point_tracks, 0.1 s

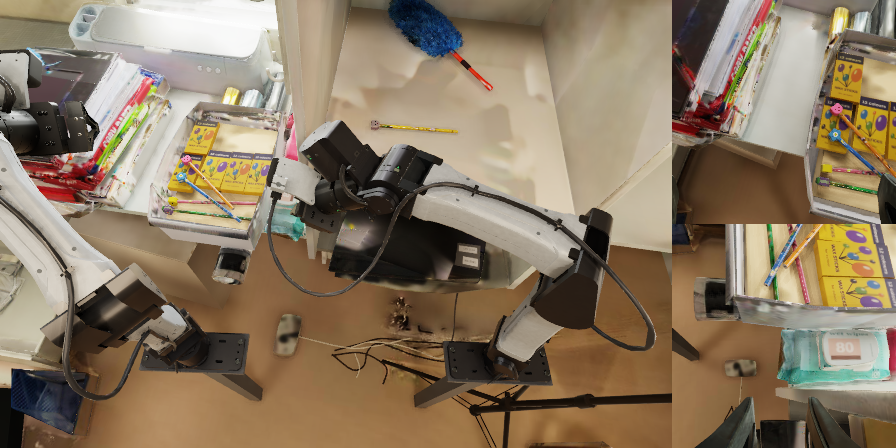R -66 -33 685, -60 11 79, 20 -94 29, 28. L -419 -142 583, -9 -25 96, 99 -9 7, 98. Camera 825, 2 -50 -87
0: (339.9, 193.6, 0.590)
1: (295.4, 218.2, 0.678)
2: (301.7, 193.1, 0.692)
10: (-2.9, 131.1, 0.467)
11: (98.2, 126.9, 0.587)
12: (16.3, 132.7, 0.579)

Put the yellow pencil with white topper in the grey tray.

0: (366.5, 184.7, 0.584)
1: (317.4, 214.7, 0.668)
2: (320.7, 188.3, 0.683)
10: (-2.9, 131.2, 0.467)
11: (98.2, 127.1, 0.587)
12: (16.3, 132.8, 0.579)
